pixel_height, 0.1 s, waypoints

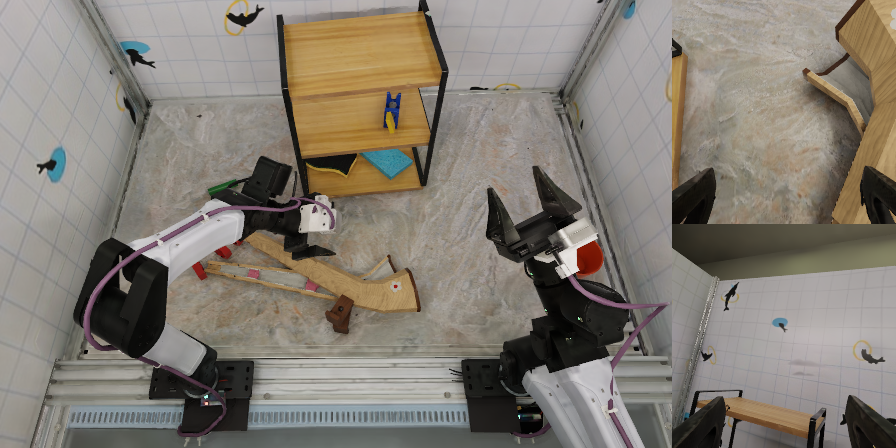R 225 531 355, -41 -60 69, 90 -17 40, 66. L -43 825 443, 73 68 9, -6 19 -98, 79. Camera 951, -3 87 49, 100 4 0

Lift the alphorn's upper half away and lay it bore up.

R516185420499500501501 L319255111498532509501
